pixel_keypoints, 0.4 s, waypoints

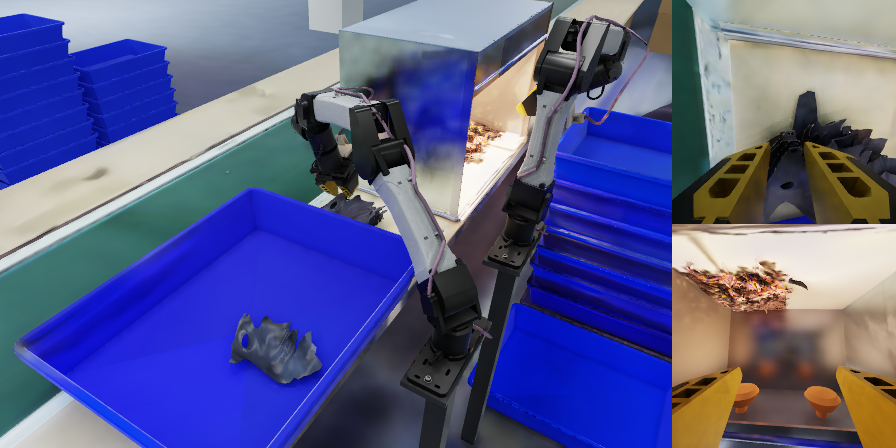R 475 -305 1251, -67 19 71, -56 50 -66, 94. L 15 -78 1221, 29 70 66, 85 13 -52, 33. Camera 686, -1 -83 -56

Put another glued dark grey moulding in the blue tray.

R739289500 L492395496514455498499453495
